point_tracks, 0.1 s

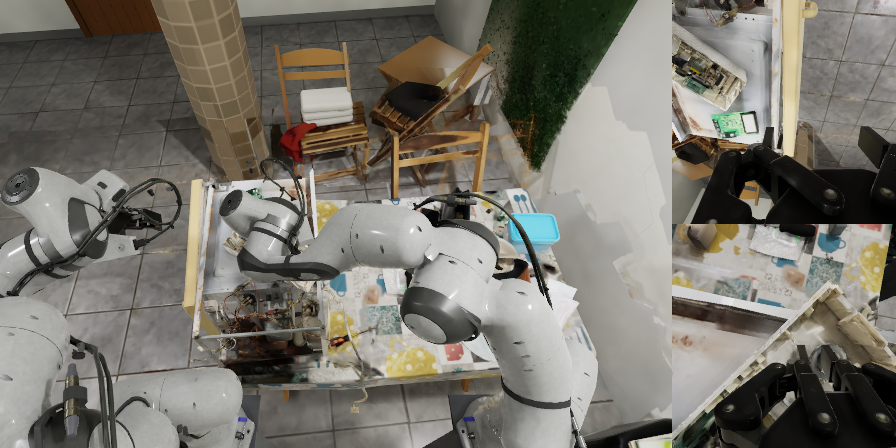R -95 111 1118, 39 46 80, 27 77 -58, 22. L -470 18 956, 10 23 97, -98 21 5, 89. Camera 1319, -1 -56 -83
0: (281.7, 245.5, 1.022)
1: (301.1, 257.1, 1.130)
2: (304.4, 269.2, 1.106)
10: (110.6, 219.5, 0.840)
11: (121.5, 235.9, 0.959)
12: (164.1, 226.6, 0.954)

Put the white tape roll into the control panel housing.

0: (282.3, 243.8, 1.011)
1: (301.8, 255.4, 1.119)
2: (305.1, 267.7, 1.095)
10: (110.6, 219.5, 0.840)
11: (121.5, 235.9, 0.959)
12: (164.1, 226.6, 0.953)
